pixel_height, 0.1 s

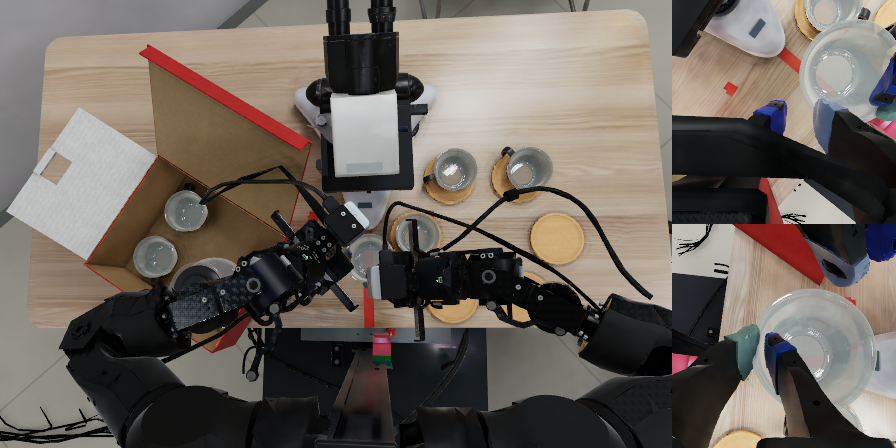R -3 746 20, -74 67 -1, -5 -4 100, 5. L -46 719 69, 37 89 28, 64 -2 -77, 18. Camera 926, -7 99 14, 100 7 0

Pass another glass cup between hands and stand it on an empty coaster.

R392280168500511500495 L318246207497491501499
